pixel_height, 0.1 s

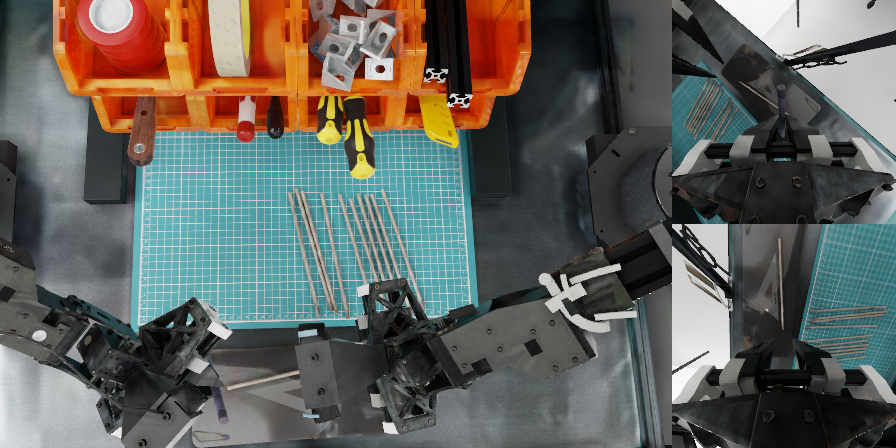R 74 707 -17, -26 97 -4, -18 -1 98, 29. L -105 703 -50, 54 79 -30, -66 17 -73, 7. Camera 791, 5 98 19, 100 -5 0

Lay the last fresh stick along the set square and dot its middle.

R386349110499500500501 L203392086518510511493
